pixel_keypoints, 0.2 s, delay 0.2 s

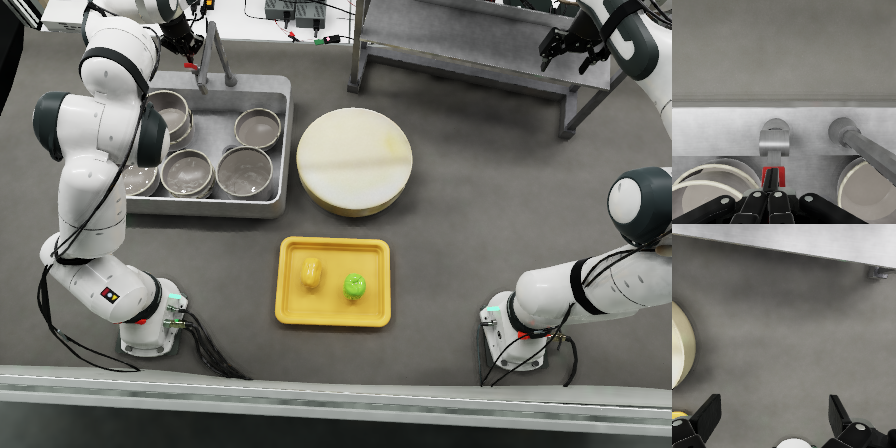R 542 -368 983, -3 46 89, 100 9 -2, 89. L -440 -499 1232, 1 35 94, 100 2 -1, 0. Camera 1220, 1 -35 -94

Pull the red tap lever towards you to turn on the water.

L341224503356270503352269503
